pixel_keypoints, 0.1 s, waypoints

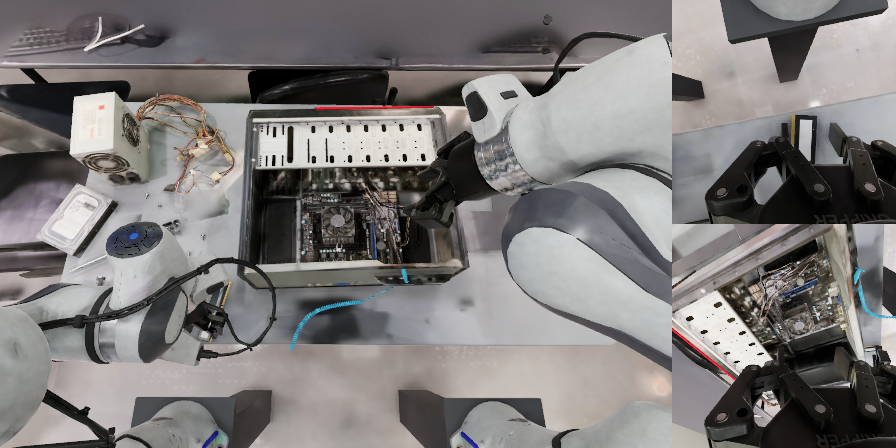R 127 -46 551, -36 16 92, -40 86 -30, 61. L -277 220 738, -4 59 80, -98 -17 8, 50. Camera 797, 1 -33 -94

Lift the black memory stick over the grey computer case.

R636422499590426498572487500 L352626514354660509384667510
